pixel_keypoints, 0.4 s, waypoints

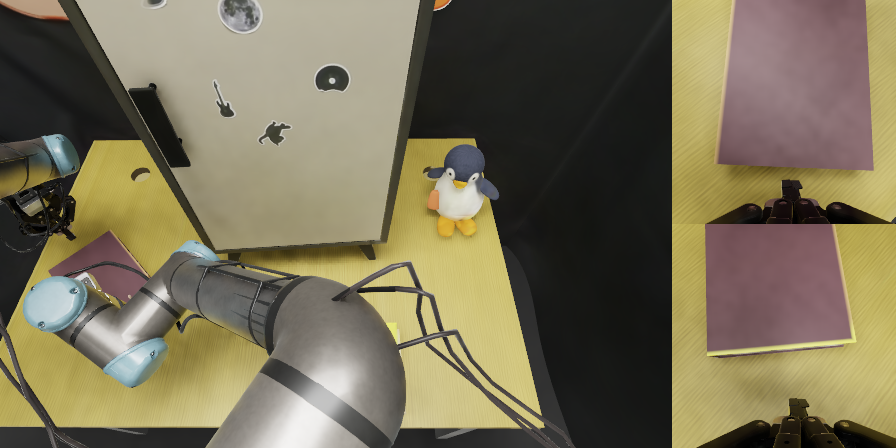R -422 218 830, -11 36 93, 77 -56 30, 0. L -649 25 960, 16 64 76, -67 63 -39, 0. Camera 902, -1 -53 -85

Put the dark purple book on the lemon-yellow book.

R264619524284642517290635516 L200465500233518501238512499
